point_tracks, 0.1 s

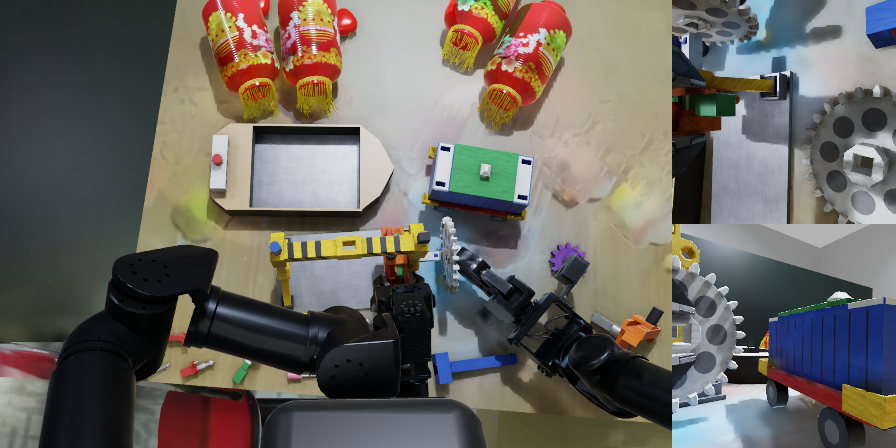R 206 59 1103, -75 -64 16, 1 22 97, 30. L 97 92 1059, -1 -29 96, -100 7 1, 36. Camera 1162, 0 -24 -97
0: (520.0, 308.6, 1.084)
1: (464.6, 257.4, 1.079)
2: (459.4, 262.6, 1.127)
10: (405.7, 314.0, 0.944)
11: (379.8, 283.5, 1.060)
12: (415.2, 281.0, 1.059)

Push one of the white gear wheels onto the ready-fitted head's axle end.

0: (518.5, 308.5, 1.082)
1: (461.3, 258.9, 1.091)
2: (459.2, 261.0, 1.111)
10: (405.7, 314.1, 0.945)
11: (391.2, 282.8, 1.060)
12: (403.9, 281.9, 1.059)
